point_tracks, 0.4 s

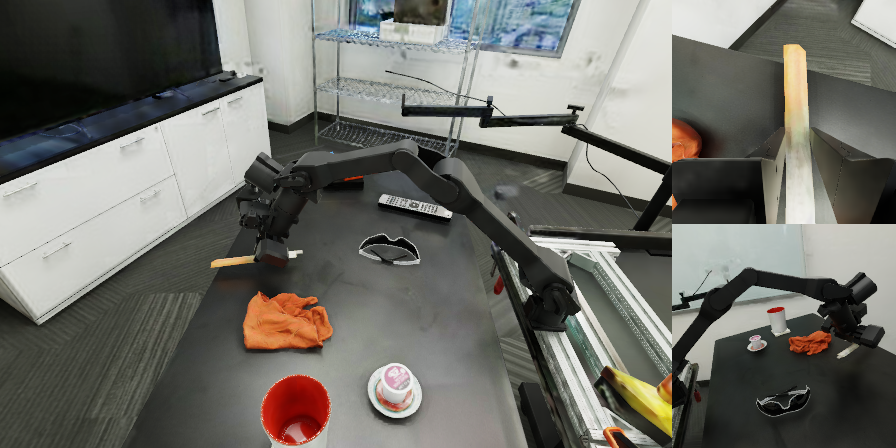R -174 68 790, -53 73 44, -17 -60 79, 19. Camera 581, 0 -79 -61
0: (283.2, 214.8, 0.738)
1: (258.1, 260.5, 0.775)
2: (258.2, 248.8, 0.806)

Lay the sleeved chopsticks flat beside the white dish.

0: (283.9, 215.5, 0.732)
1: (258.6, 260.7, 0.771)
2: (258.5, 250.6, 0.797)
